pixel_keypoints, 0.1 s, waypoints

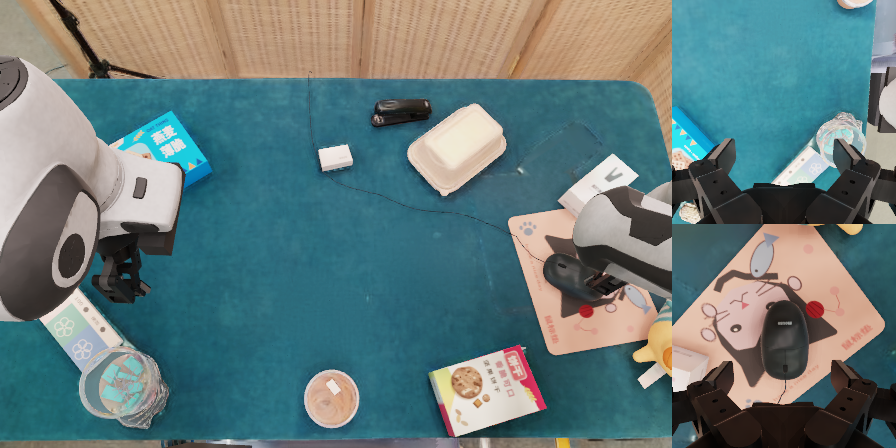R 436 60 811, 0 35 93, -53 80 -30, 85. L -237 37 621, 0 39 92, -4 92 -39, 85. Camera 886, 1 -36 -93

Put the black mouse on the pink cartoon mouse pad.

R808519491776518492753596491
